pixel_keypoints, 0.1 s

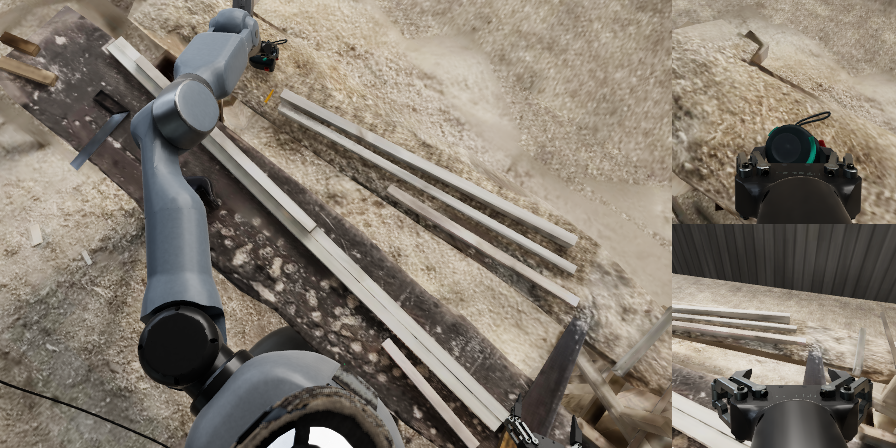R 408 348 970, 33 -60 73, 92 37 -12, 103. L -202 -453 1339, 4 -17 99, 100 8 -2, 70. Camera 1211, 0 -25 -97

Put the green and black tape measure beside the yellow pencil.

L416236503435249503417247502
